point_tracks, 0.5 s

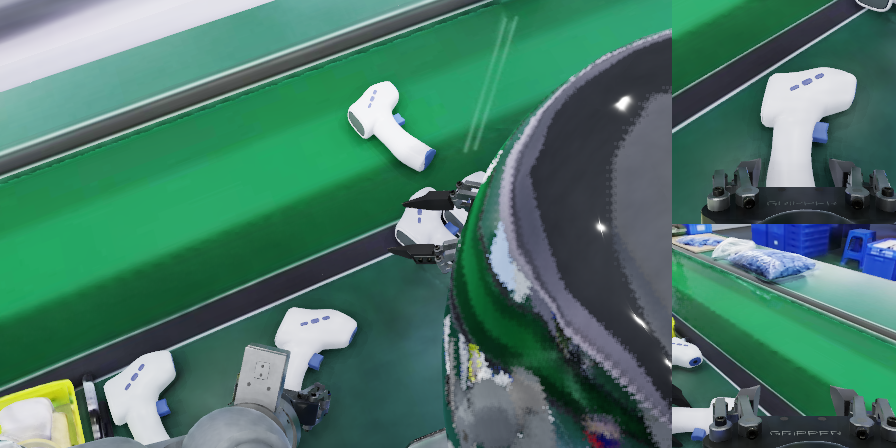R 75 3 959, -86 1 51, 30 -80 51, 61. L -53 185 1017, 11 -7 99, 98 20 -10, 61. Camera 971, 0 -54 -84
0: (506.3, 226.0, 0.897)
1: (393.7, 256.7, 0.938)
2: (412.2, 198.4, 0.980)
10: (272.3, 408.6, 0.899)
11: (324.4, 387.4, 1.013)
12: (258.4, 372.6, 1.021)

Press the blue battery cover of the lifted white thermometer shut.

0: (510.4, 224.2, 0.895)
1: (397.2, 255.3, 0.935)
2: (416.0, 196.1, 0.977)
10: (269.1, 399.3, 0.855)
11: (324.6, 378.6, 0.970)
12: (254.7, 363.1, 0.978)
